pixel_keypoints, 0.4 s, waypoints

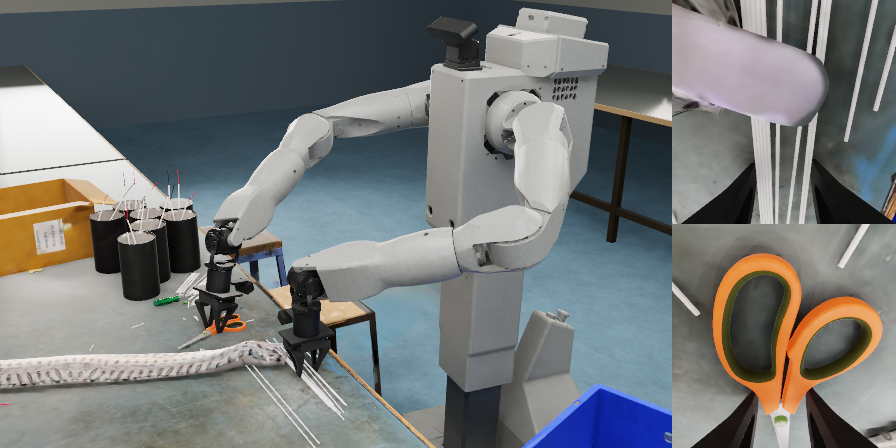R -290 244 1850, -12 98 18, 78 21 -60, 34. L -62 312 1672, 0 94 35, 88 -17 45, 38. Base. Camera 878, 0 -94 -34

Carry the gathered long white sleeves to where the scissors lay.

R384580500376651494382654505 L471642500481712499461720502 B500500500
